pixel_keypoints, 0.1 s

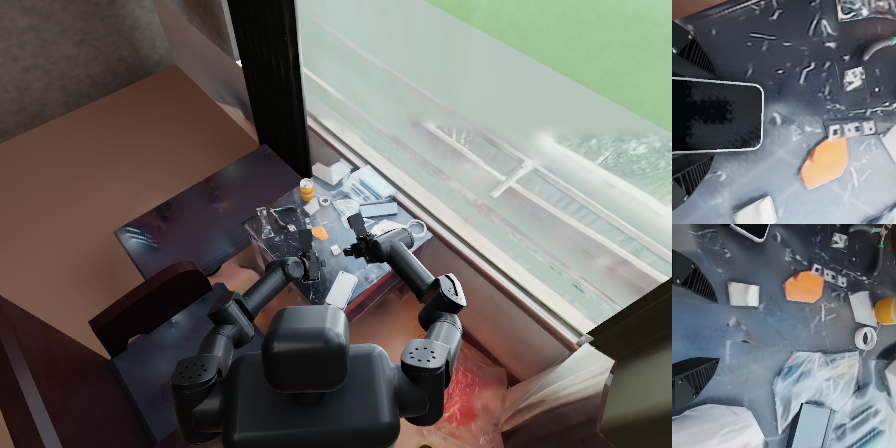R 68 92 1562, -24 7 97, 90 -37 24, 52. L -103 160 1584, -6 10 99, 99 -12 7, 71. Camera 1420, 0 -55 -83

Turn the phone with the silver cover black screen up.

R527535500510540501525532499 L473562503483561503464564504
